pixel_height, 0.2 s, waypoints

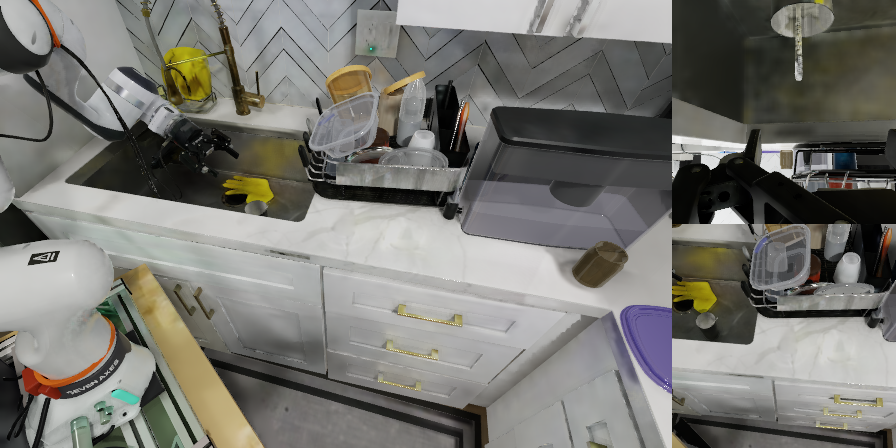R -302 553 732, 78 52 -35, 41 -1 91, 88. Camera 782, 0 73 68, 100 0 0

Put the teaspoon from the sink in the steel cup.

R227167234499500500500
